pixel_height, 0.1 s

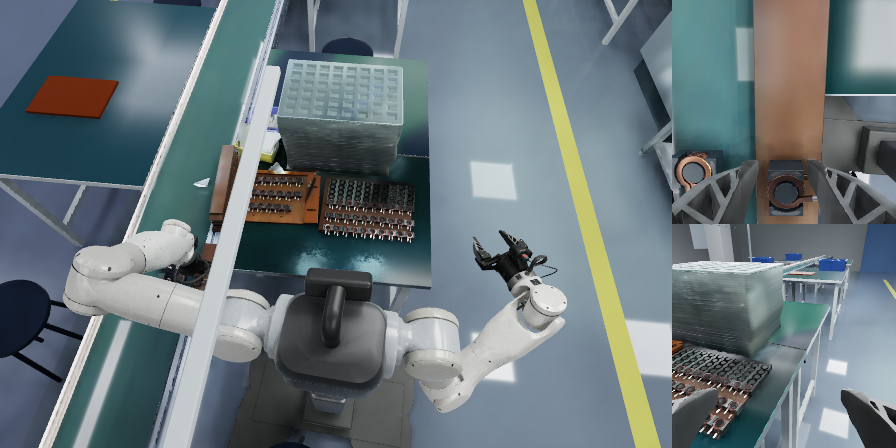R 450 984 511, -27 26 93, 96 1 28, 82. L -440 1209 481, 0 100 1, 100 0 -9, 33. Camera 1243, 1 87 49, 100 -2 0

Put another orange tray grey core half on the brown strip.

L198276033500500500501
